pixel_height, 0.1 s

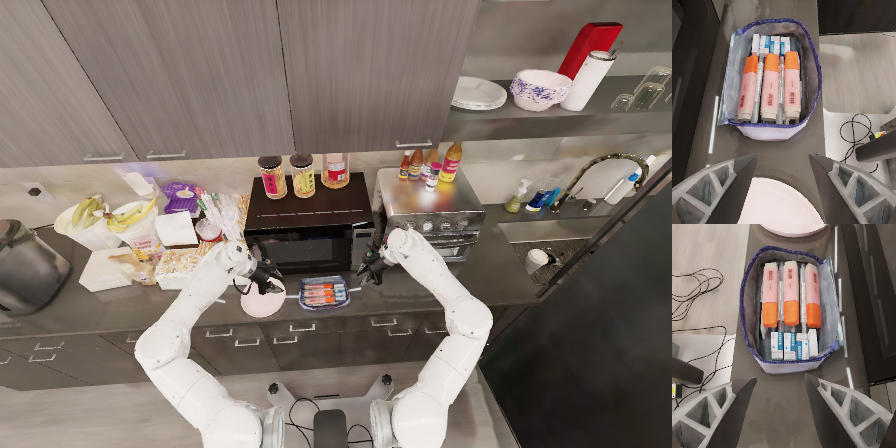R 86 979 599, -57 82 -6, -9 0 100, 34. L -216 979 570, 57 82 5, 9 0 -100, 37. Camera 1129, -1 74 67, 100 1 0

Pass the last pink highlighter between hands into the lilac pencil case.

done
